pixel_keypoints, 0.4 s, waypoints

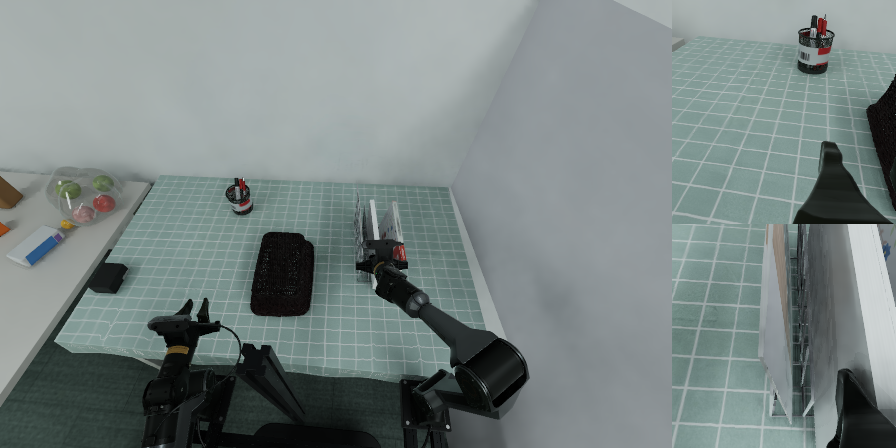R 127 103 869, 0 -16 99, 100 -2 0, 14. L -367 212 755, -9 -61 79, 100 -4 8, 34. Camera 904, 3 -62 -79

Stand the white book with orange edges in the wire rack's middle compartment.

R549572505540554505546554504 L348683500375618500350620499
